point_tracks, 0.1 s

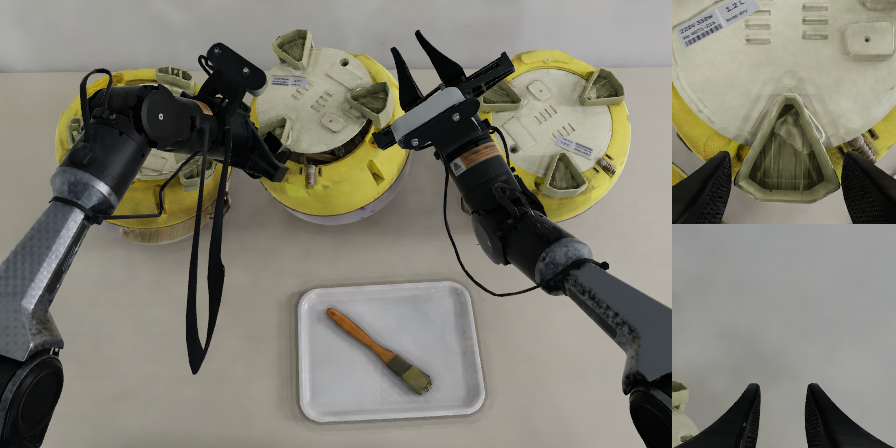R 85 -193 656, -43 -88 20, 83 -47 -30, 25. L -92 -105 745, 43 -3 90, 74 58 -34, 60. Camera 863, -4 -44 -90
0: (463.2, 142.6, 0.632)
1: (395.1, 62.3, 0.663)
2: (430.1, 39.6, 0.649)
10: (203.2, 130.1, 0.637)
11: (285.5, 158.6, 0.732)
12: (241.7, 124.8, 0.758)

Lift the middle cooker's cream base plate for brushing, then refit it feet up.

0: (459.0, 128.4, 0.632)
1: (394.5, 43.7, 0.657)
2: (432.4, 27.3, 0.657)
10: (191.0, 125.7, 0.646)
11: (266.3, 149.2, 0.744)
12: (248.2, 129.9, 0.758)
